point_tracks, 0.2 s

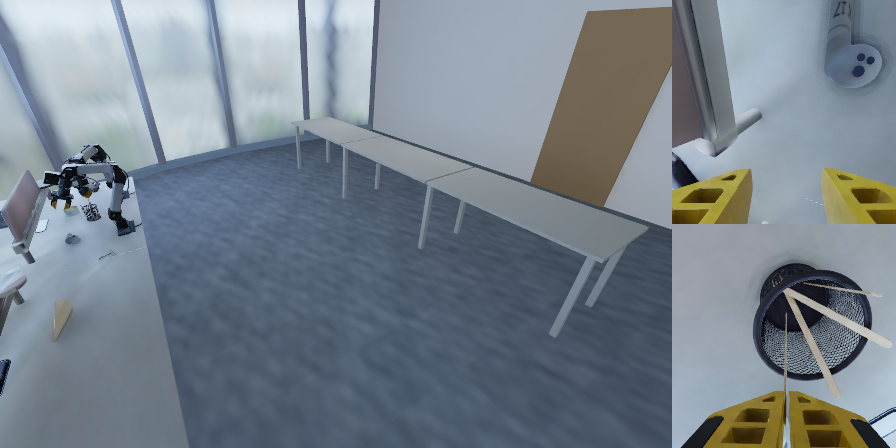R -1759 -194 2236, -2 91 40, -12 40 -91, 1. L -1661 -100 1902, -40 89 22, 74 17 65, 33. Camera 1129, 0 -86 -51
0: (82.5, 180.1, 2.188)
1: (88.7, 196.1, 2.246)
2: (86.3, 197.0, 2.227)
10: (64.2, 189.2, 1.875)
11: (65.9, 208.4, 1.919)
12: (54.3, 206.6, 1.885)

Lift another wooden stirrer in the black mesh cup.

0: (82.3, 181.5, 2.190)
1: (88.9, 197.3, 2.250)
2: (86.6, 198.3, 2.232)
10: (64.2, 189.3, 1.875)
11: (65.8, 208.4, 1.919)
12: (54.3, 206.6, 1.885)
